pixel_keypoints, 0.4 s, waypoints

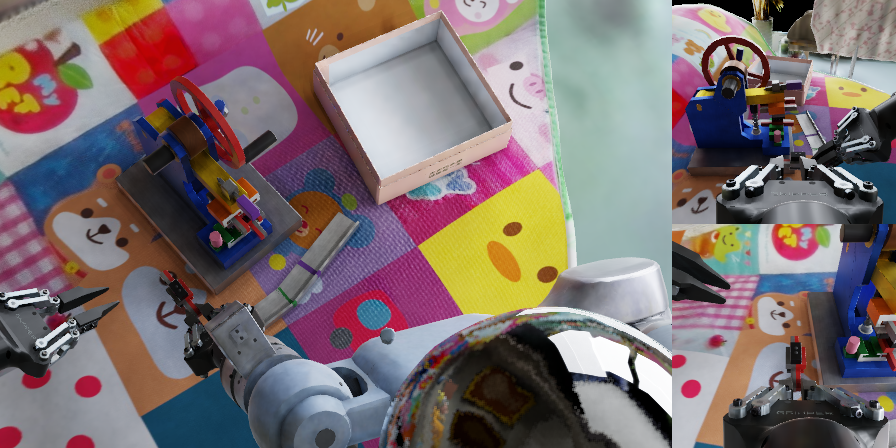R -167 102 1081, -46 -23 86, 77 -59 26, 10. L -247 80 989, 65 -29 70, 64 71 -30, 19. Camera 1113, 0 -39 -92

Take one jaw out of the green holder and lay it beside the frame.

R375661546336618544350604541 L171675500282633499260589501
